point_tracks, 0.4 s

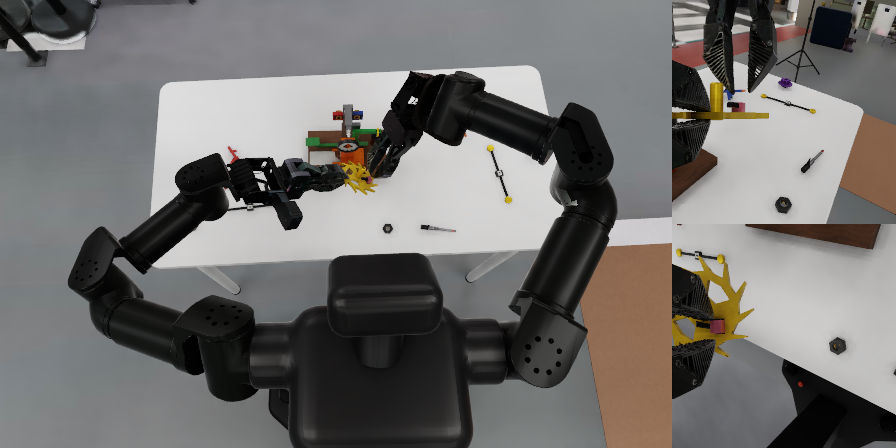R 91 -123 1109, -39 63 67, 38 77 -51, 18. L 20 -111 1112, 83 -8 55, -39 62 68, 6. Camera 1250, -1 -30 -95
0: (397.5, 134.8, 1.029)
1: (370.5, 167.2, 1.119)
2: (377.1, 178.5, 1.100)
10: (300.6, 178.9, 1.046)
11: (341.9, 181.5, 1.120)
12: (346.3, 174.0, 1.103)

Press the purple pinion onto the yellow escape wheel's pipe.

0: (424.7, 126.2, 1.027)
1: (393.5, 155.2, 1.121)
2: (398.3, 167.1, 1.102)
10: (300.6, 179.0, 1.045)
11: (342.5, 180.6, 1.118)
12: (345.8, 174.9, 1.105)
